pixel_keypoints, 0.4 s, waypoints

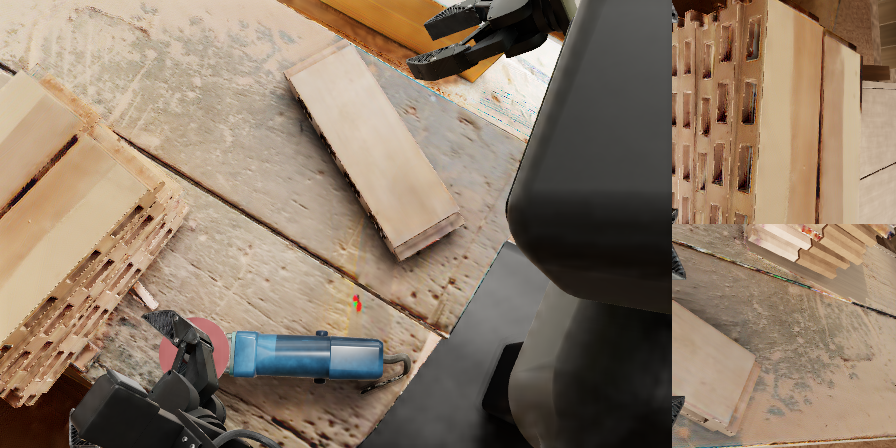R 107 -222 800, -77 12 63, 36 -74 57, 76. L -233 138 654, -68 -31 66, 56 -80 21, 108. Camera 915, 0 -23 -97

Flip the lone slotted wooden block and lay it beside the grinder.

R705214557612293546625263544
